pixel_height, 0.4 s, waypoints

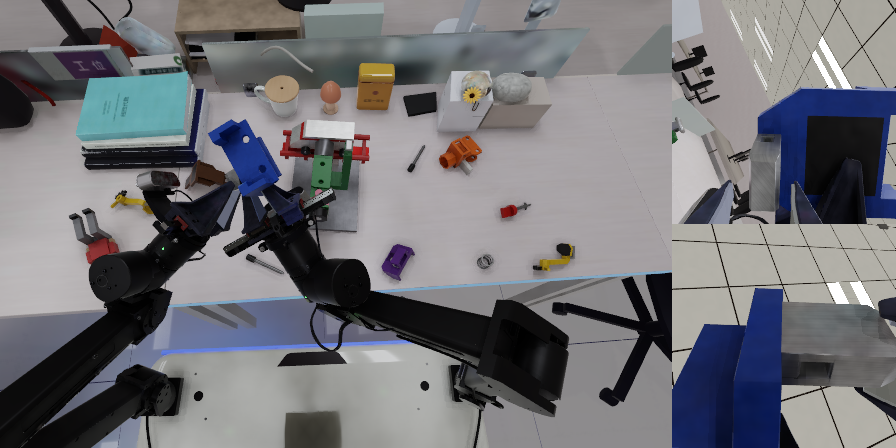R -110 393 236, -50 -58 65, -87 30 -39, 12. L -146 451 244, 71 -39 58, -11 -88 -46, 30. Camera 793, 1 92 39, 100 -1 0

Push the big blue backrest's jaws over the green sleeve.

R248174400500500500488 L239180351500499499499
